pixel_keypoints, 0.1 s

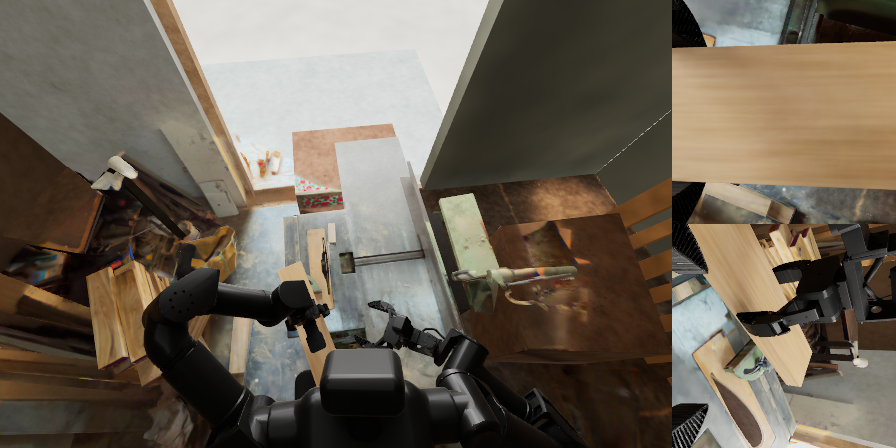R 77 318 975, -80 -13 58, 44 -78 44, 105. L -95 347 1047, 1 49 87, -92 35 -19, 98. Camera 1181, -1 -49 -87

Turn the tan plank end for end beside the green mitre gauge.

R559645513519656512533605512 L470634500463647509484642492
